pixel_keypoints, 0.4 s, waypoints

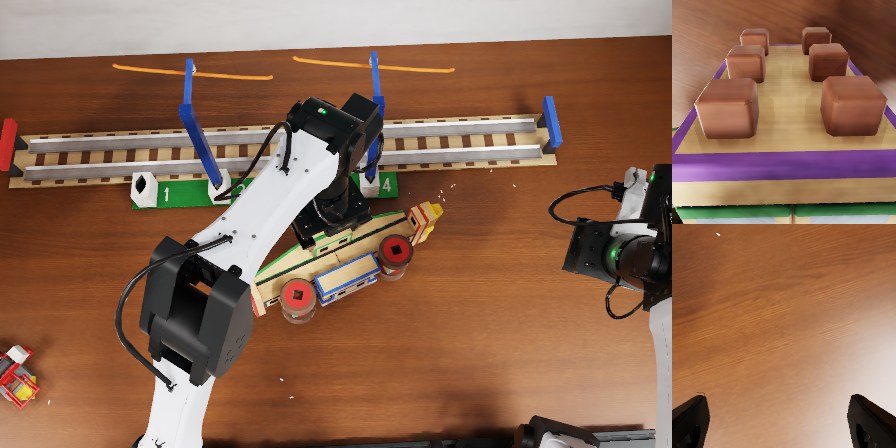R 349 38 736, 13 -2 99, 96 27 -12, 68. L -11 18 838, 1 51 86, 89 -39 22, 64. Camera 899, 0 -37 -93

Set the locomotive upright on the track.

R795559514724537512794565512 L486448448503496456476514470
